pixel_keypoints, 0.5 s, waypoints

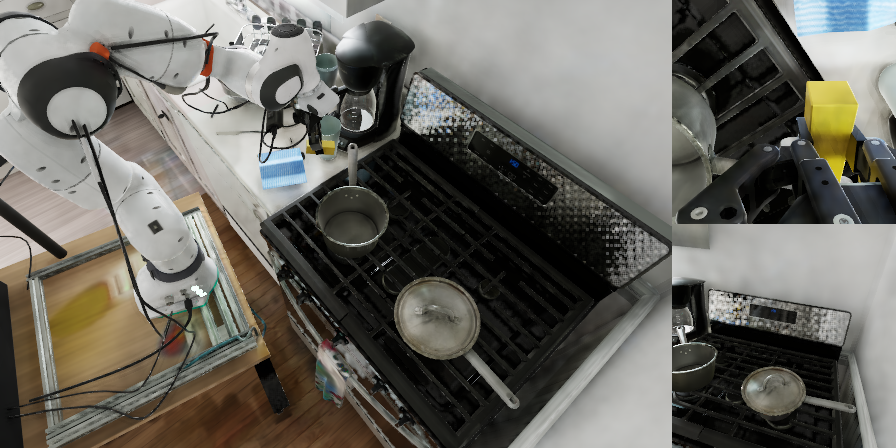R -48 -215 1080, 15 53 84, -6 -84 54, 28. Camera 976, 0 -54 -84

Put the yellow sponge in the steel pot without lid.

R507410386513462404513453391
